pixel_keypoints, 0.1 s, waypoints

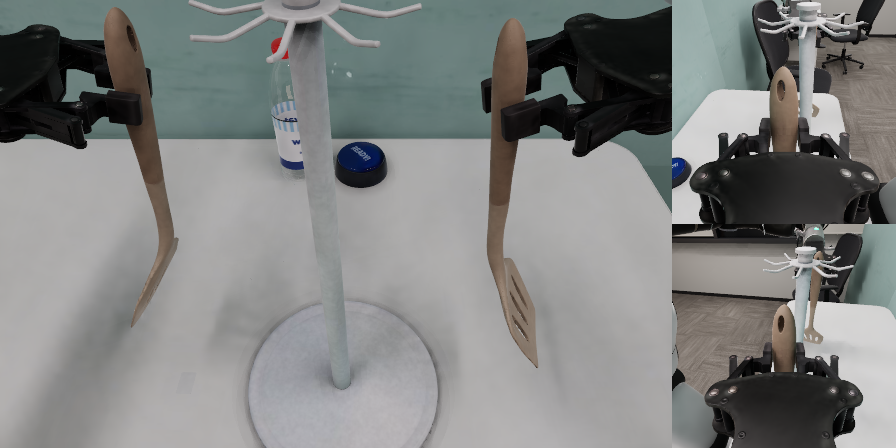R 102 -68 255, -94 31 10, -16 -70 70, 22. L -135 -82 285, 97 10 20, 6 75 -66, 23. Camera 501, -4 -68 -73

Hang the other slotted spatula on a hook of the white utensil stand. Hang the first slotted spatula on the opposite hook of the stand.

R844158497644285475627260417 L115208466309277443320250395
